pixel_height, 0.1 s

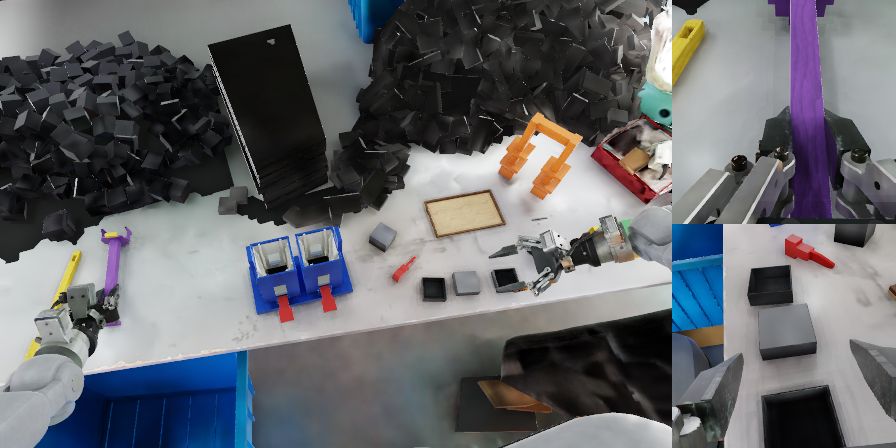R 338 891 387, -84 54 -3, -4 -1 100, 72. L -480 923 366, -10 59 80, 99 0 12, 18. Camera 941, 0 87 49, 100 0 0

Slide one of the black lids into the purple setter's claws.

R481280022500497499501 L112288018500500500487
